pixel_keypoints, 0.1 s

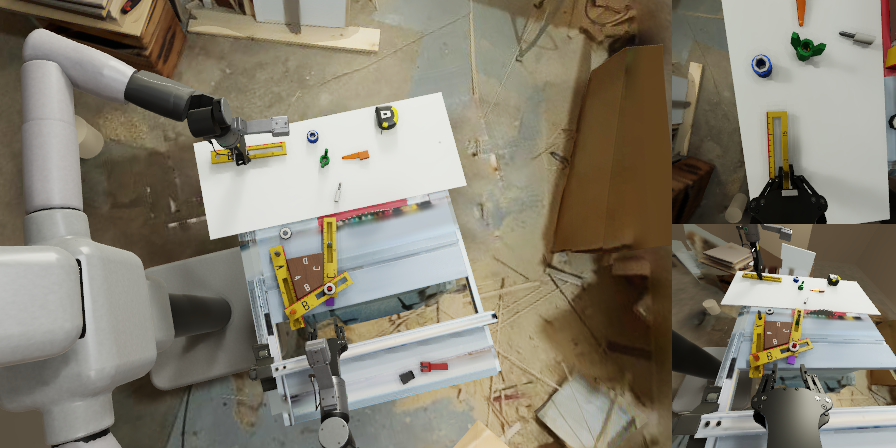R -24 242 1002, -10 -65 75, 98 -19 -4, 41. L -246 -186 1176, 9 18 98, 13 97 -19, 10. Camera 1135, 0 -19 -98

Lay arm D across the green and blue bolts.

R494723500476657500503649500 L397373489412402491412392489
